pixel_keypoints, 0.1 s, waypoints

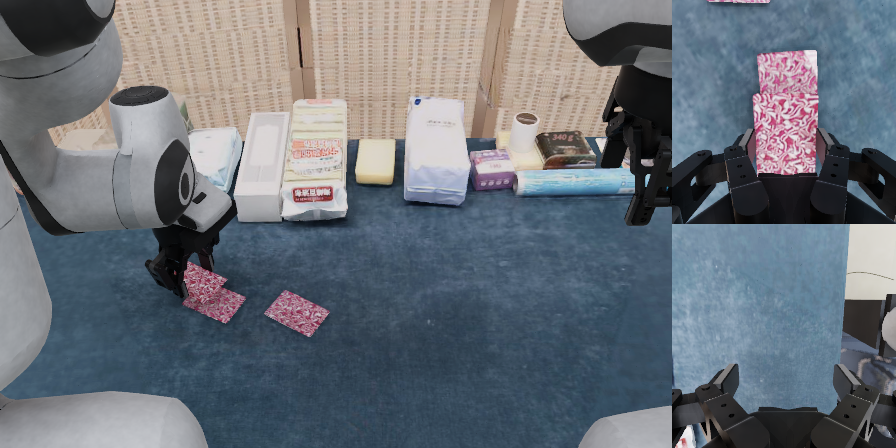R 303 -37 638, 5 72 69, -4 69 -72, 85. L -224 82 954, 4 73 69, -50 61 -62, 53. Camera 748, -4 -72 -69

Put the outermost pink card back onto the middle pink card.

L353503492355606495381566490
